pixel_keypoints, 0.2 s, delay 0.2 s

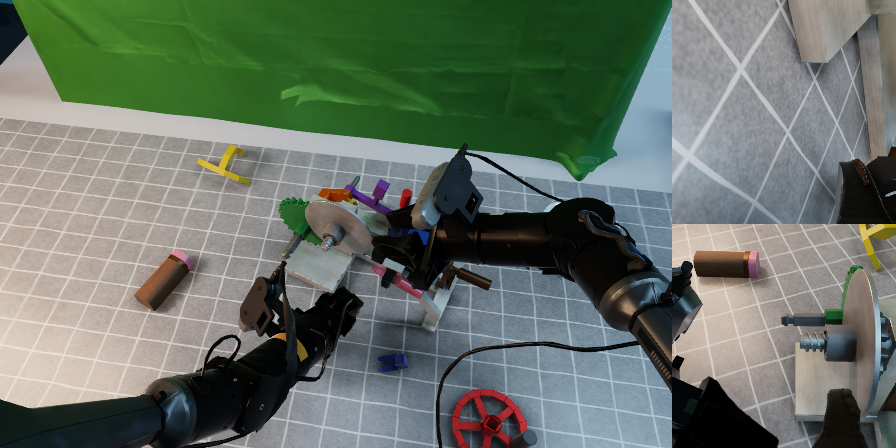R 69 9 605, -76 -4 65, 47 -72 51, 35. L 14 119 657, 53 -22 82, 46 -73 -50, 25. Camera 661, 0 -58 -82

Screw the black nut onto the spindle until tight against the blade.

R645520500546533502562490498 L431680506481562468486593471
